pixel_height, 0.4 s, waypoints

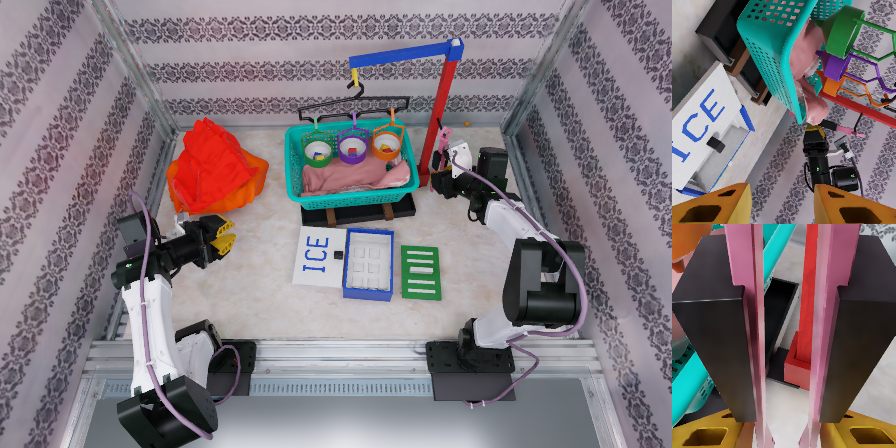R 260 780 596, -36 54 76, 90 0 43, 27. L -244 711 392, 68 39 62, 6 -88 48, 26. Camera 945, -1 87 50, 100 2 0

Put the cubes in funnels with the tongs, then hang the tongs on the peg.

R440174157498500501498 L230231233500500500499
